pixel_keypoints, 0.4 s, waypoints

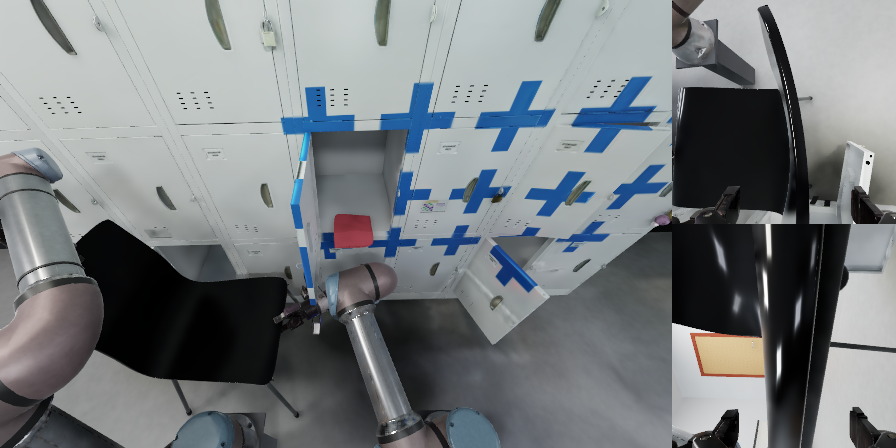R -225 387 1007, -86 37 -35, -1 68 74, 87. L -726 111 726, 28 72 64, -96 17 22, 87. Camera 982, -2 -68 -73

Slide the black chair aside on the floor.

R468630501438647515441658486 L192516505228565498245560510
